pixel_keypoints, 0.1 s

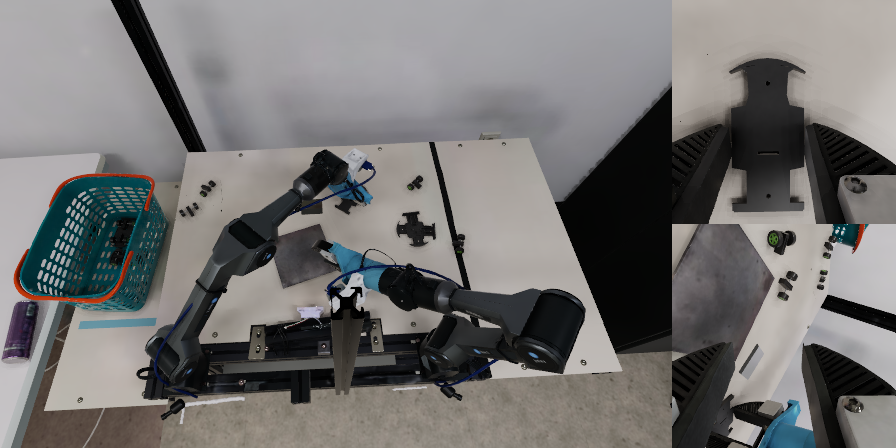R -28 70 888, -68 -22 70, -49 -57 -66, 48. L 43 -79 1086, 23 20 95, 83 47 -30, 49. Camera 1061, -1 -50 -86

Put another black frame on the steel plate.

R525568500496556502480532497 L499441461517466467499457463
